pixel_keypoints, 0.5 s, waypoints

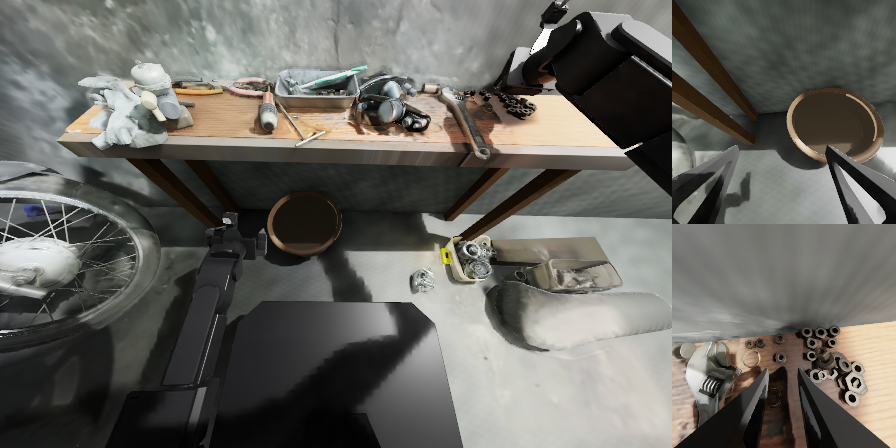R 410 -335 465, 6 -24 97, 99 12 -3, 33. L -271 21 558, -11 -49 86, 98 9 18, 99. Base. Camera 267, 3 -50 -87

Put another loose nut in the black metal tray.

R711255512650295508674298508
